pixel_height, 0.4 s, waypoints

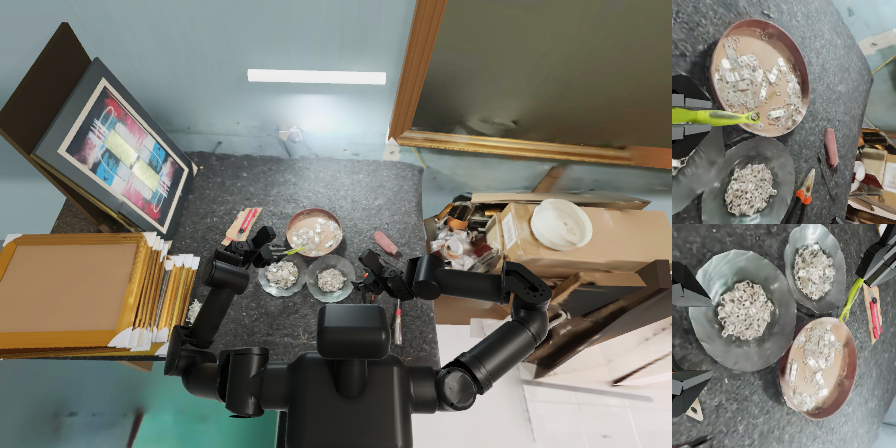R 104 1185 501, -50 75 44, 63 -4 78, 57. L -172 1174 584, 63 68 38, 47 6 -88, 15. Camera 1300, 1 86 52, 100 -2 0

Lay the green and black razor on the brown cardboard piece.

R366278090502552503501 L252240109504451490485
